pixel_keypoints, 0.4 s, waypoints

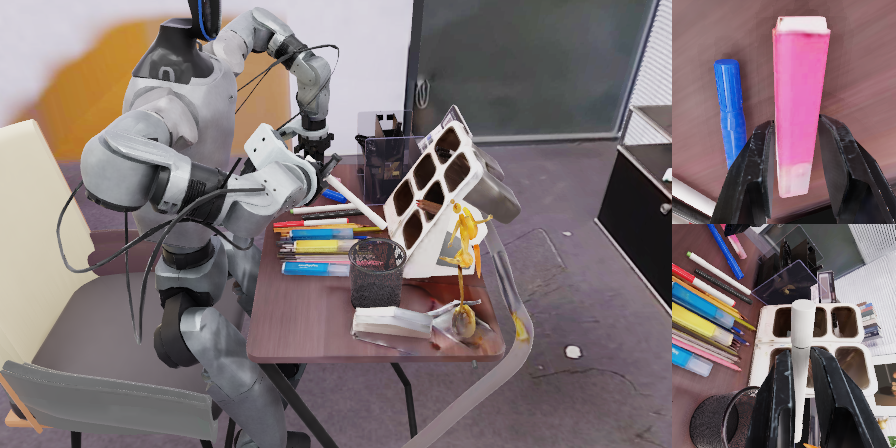R -22 -74 857, 30 -20 93, 64 -68 -35, 10. L -47 -113 1283, -1 83 55, 50 -47 73, 23. Camera 654, -1 -82 -57

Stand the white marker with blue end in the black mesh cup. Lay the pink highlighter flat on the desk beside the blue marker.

R455438495484427492492412495 L478351505482421502475430510
